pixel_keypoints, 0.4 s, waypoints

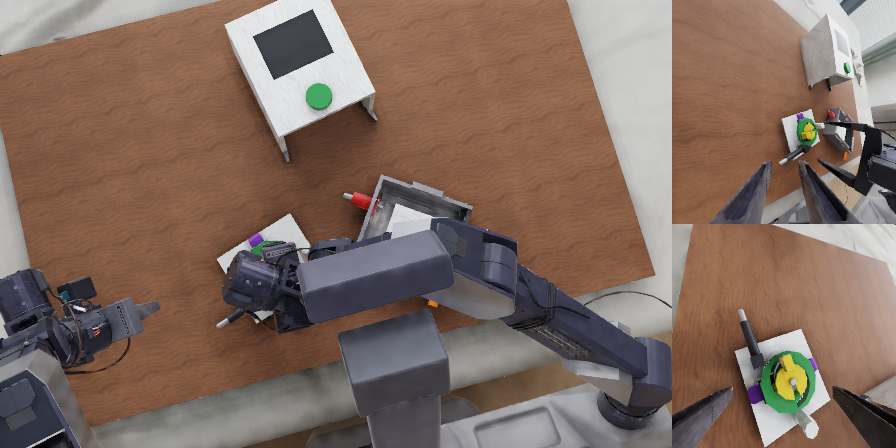R -89 82 1224, -27 -8 96, -18 -97 -13, 93. L -261 116 1148, 52 -22 82, 77 -29 -57, 26. Camera 1342, 0 -15 -99

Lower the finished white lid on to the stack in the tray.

R461558508447622499440504516 L244669500323620499300632501
